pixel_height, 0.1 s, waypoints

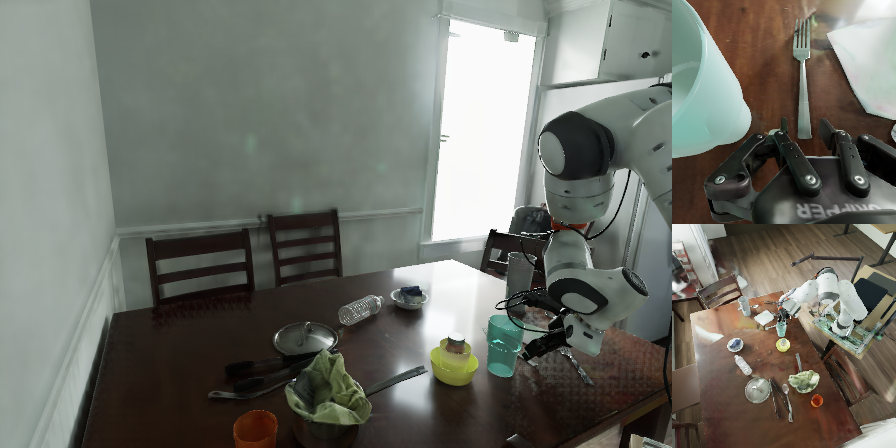R 549 550 894, -24 83 51, 91 0 42, 45. Camera 580, 1 22 98, 100 -3 0

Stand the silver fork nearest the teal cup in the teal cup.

R531360009500498500499
